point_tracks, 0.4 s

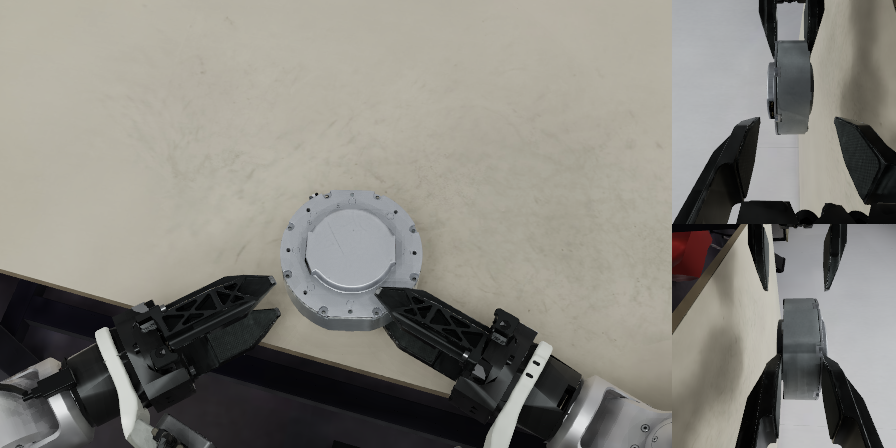R 37 56 623, -84 -49 23, 0 -42 -91, 28. L -50 54 628, 88 -42 21, -2 42 91, 55. Camera 681, 0 -40 -92
0: (552.8, 403.9, 0.596)
1: (389.3, 320.1, 0.645)
2: (392.8, 295.8, 0.602)
10: (92.8, 385.6, 0.603)
11: (264.1, 322.1, 0.662)
12: (257.7, 284.0, 0.593)

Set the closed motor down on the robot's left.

0: (553.0, 403.6, 0.596)
1: (390.5, 313.1, 0.633)
2: (391.9, 302.9, 0.615)
10: (116.1, 371.7, 0.605)
11: (285.2, 310.5, 0.663)
12: (281.3, 271.8, 0.596)
